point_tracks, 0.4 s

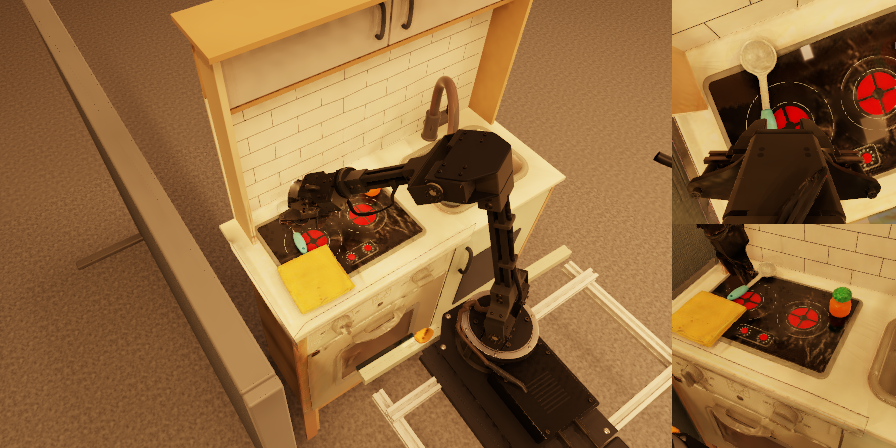R -51 -2 927, -7 33 94, 97 -18 14, 32. Camera 853, 0 -61 -79
0: (309.3, 197.8, 0.814)
1: (293.5, 225.6, 0.923)
2: (321.9, 220.4, 0.930)

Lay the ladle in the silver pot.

0: (302.6, 201.5, 0.817)
1: (285.8, 228.7, 0.925)
2: (314.0, 221.5, 0.935)
